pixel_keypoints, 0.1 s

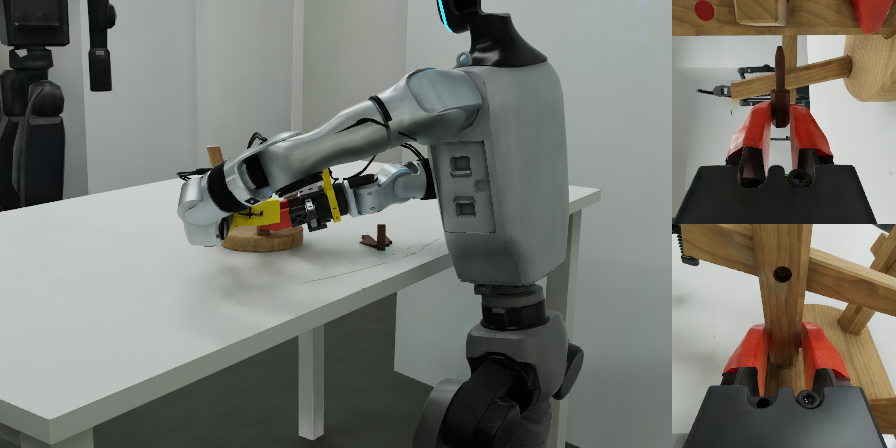R -109 -6 1366, -97 25 -4, -15 -44 89, 20. L -163 -43 1329, 3 -26 97, -2 97 26, 11. Camera 352, 1 -97 -23

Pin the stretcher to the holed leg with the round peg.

R504464500429498506429489494 L382485501395465499394445501
